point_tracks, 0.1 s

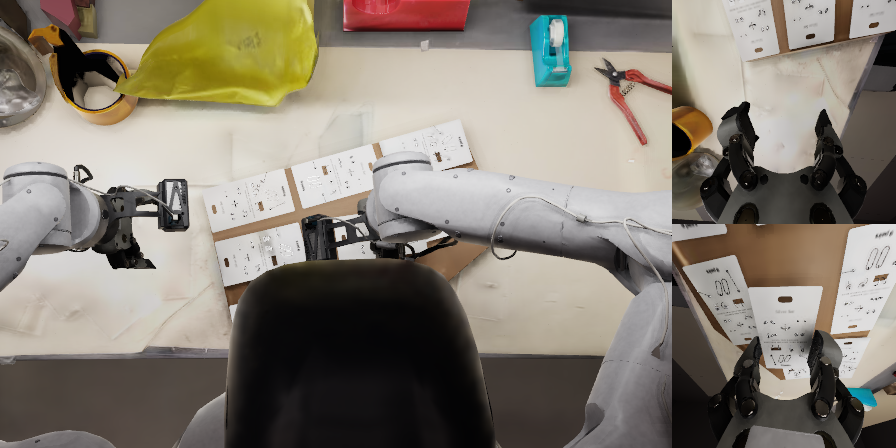R 64 15 1258, -9 20 98, -14 -97 18, 66. L -277 16 1221, 32 13 94, 10 98 -17, 83. Camera 1316, 0 -19 -98
0: (391.4, 217.5, 1.141)
1: (383.2, 261.9, 1.250)
2: (374.4, 205.8, 1.266)
10: (98.3, 224.4, 1.109)
11: (148.9, 269.6, 1.213)
12: (144.6, 200.3, 1.230)

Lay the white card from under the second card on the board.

0: (366.1, 214.7, 1.166)
1: (364.1, 256.5, 1.275)
2: (349.6, 207.1, 1.290)
10: (98.2, 224.4, 1.109)
11: (148.7, 270.1, 1.213)
12: (144.4, 199.9, 1.230)
